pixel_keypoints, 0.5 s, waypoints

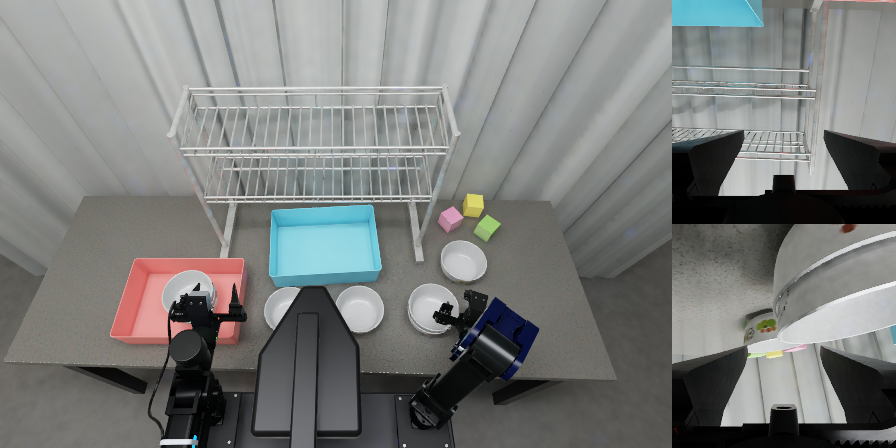R 349 240 1080, 11 -32 94, -95 -31 0, 70. L -287 154 915, 2 -78 63, -100 1 4, 84. Camera 1142, -1 -55 -84

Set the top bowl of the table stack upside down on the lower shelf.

R628667523623631521616628521
